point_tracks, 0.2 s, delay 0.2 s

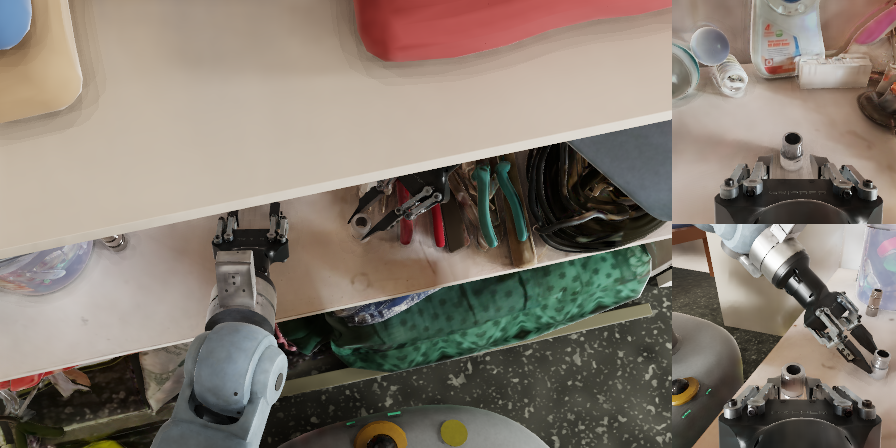R 31 3 981, -70 64 33, -60 -77 22, 26. L -105 -34 1033, -1 -62 79, 100 -1 0, 41. Camera 1003, 0 -28 -96
0: (431.0, 163.3, 0.942)
1: (372.0, 240.8, 0.976)
2: (349.8, 212.5, 0.987)
10: (249.7, 257.7, 0.939)
11: (279.6, 198.3, 1.033)
12: (233.7, 198.9, 1.033)

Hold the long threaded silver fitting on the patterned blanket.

0: (431.1, 163.3, 0.942)
1: (365.9, 232.7, 0.979)
2: (356.3, 220.5, 0.984)
10: (198.9, 305.5, 0.898)
11: (220.6, 234.7, 0.991)
12: (172.3, 244.0, 0.988)
